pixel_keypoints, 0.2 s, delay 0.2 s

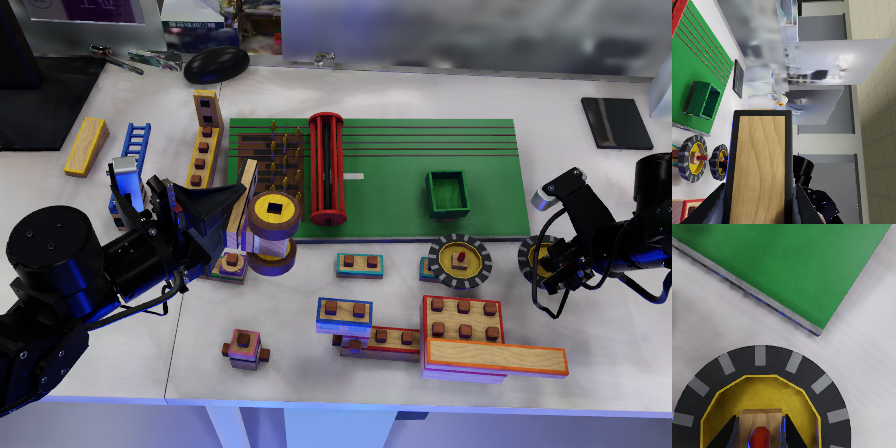R 286 46 774, -34 16 93, 81 -45 37, 19. L -103 -21 606, 73 -51 46, 12 -58 -81, 31. Camera 701, 4 -57 -82

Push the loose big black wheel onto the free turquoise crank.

R757468457676510458684496452 L299562500400460521402478480
